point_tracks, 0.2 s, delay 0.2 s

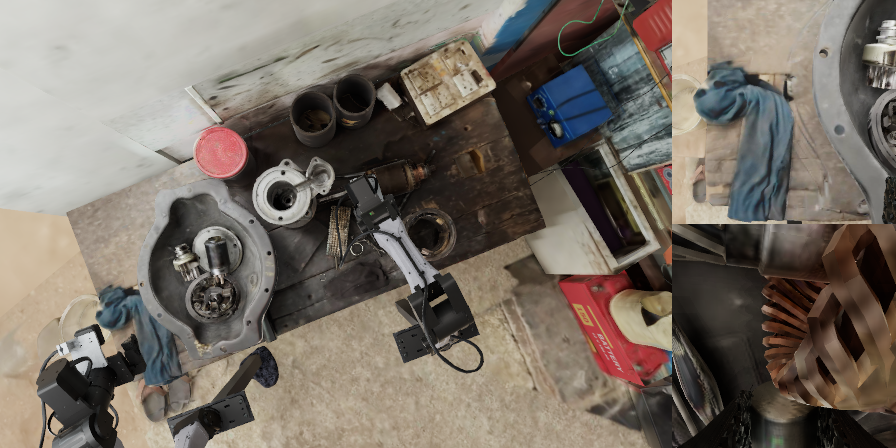R 111 -34 1374, 13 -12 98, 91 -39 -16, 29. L -451 249 1072, -17 -40 90, 94 -34 2, 93. Camera 1404, 0 -5 -100
0: (376.9, 215.8, 1.256)
1: (370.5, 214.5, 1.378)
2: (388.0, 207.2, 1.370)
10: (97.3, 388.9, 0.964)
11: (138.1, 338.4, 1.073)
12: (84.5, 357.9, 1.071)

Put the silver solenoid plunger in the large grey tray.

0: (378.5, 207.7, 1.174)
1: (370.3, 207.9, 1.294)
2: (378.4, 206.3, 1.294)
10: (97.3, 389.0, 0.964)
11: (138.1, 338.5, 1.073)
12: (84.4, 357.9, 1.071)
